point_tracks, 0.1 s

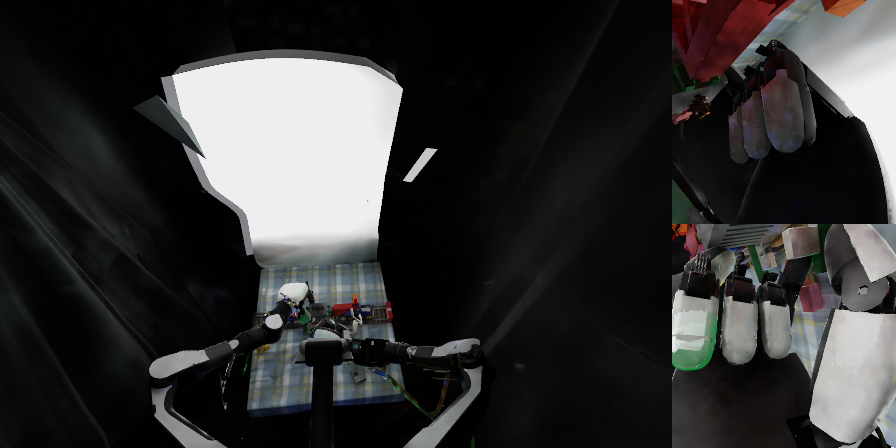R -10 365 1192, 2 35 94, 100 1 -2, 14, tips 53 98 63, 60 59 68, 27 85 -6, 44 78 -15, 57 75 -29. L -86 302 1189, 79 38 48, -3 -76 65, 43, tips 37 -107 73, 41 -40 80, 19 -77 4, 34 -75 -9, 48 -74 -22. Camera 1183, -3 -64 -77
0: (332.3, 325.8, 1.079)
1: (328.4, 328.0, 1.192)
2: (338.1, 328.2, 1.191)
3: (0.053, 0.098, 0.063)
4: (0.060, 0.059, 0.068)
5: (0.027, 0.085, -0.006)
6: (0.044, 0.078, -0.015)
7: (0.057, 0.075, -0.029)
10: (281.4, 301.1, 1.132)
11: (311.4, 302.1, 1.210)
12: (311.1, 318.9, 1.169)
13: (0.037, -0.107, 0.073)
14: (0.041, -0.040, 0.080)
15: (0.019, -0.077, 0.004)
16: (0.034, -0.075, -0.009)
17: (0.048, -0.074, -0.022)

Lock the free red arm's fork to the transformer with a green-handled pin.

0: (331.4, 325.5, 1.081)
1: (329.3, 327.6, 1.193)
2: (335.0, 327.7, 1.193)
10: (281.1, 301.1, 1.131)
11: (310.9, 303.8, 1.205)
12: (310.7, 316.5, 1.174)
